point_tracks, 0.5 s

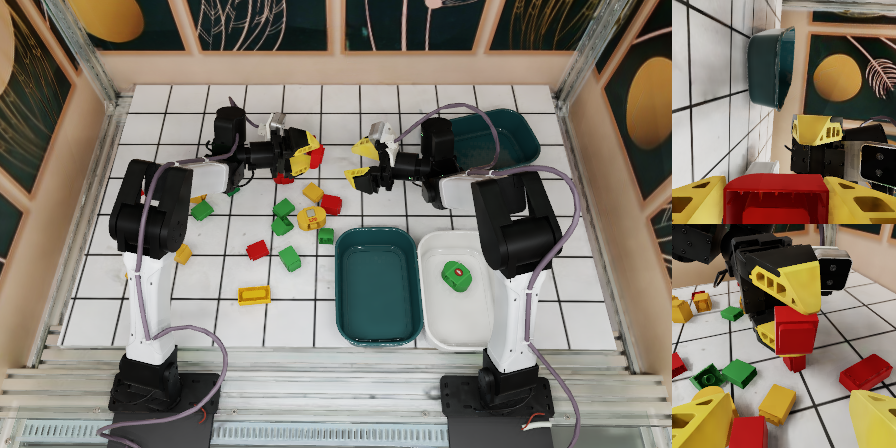R 36 -128 1021, -95 -12 29, 26 -82 51, 59. L -51 -153 1053, 97 -9 25, 16 -53 -83, 47. Camera 964, -1 -48 -88
0: (410.7, 167.1, 0.986)
1: (348.6, 177.0, 1.001)
2: (357.7, 148.1, 1.041)
10: (255.8, 155.5, 1.023)
11: (314.2, 142.1, 1.025)
12: (310.3, 162.4, 1.081)

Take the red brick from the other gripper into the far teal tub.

0: (398.2, 159.7, 1.003)
1: (337.1, 170.4, 1.006)
2: (343.8, 141.1, 1.046)
10: (255.8, 155.5, 1.023)
11: (313.0, 149.0, 1.043)
12: (311.6, 156.1, 1.062)
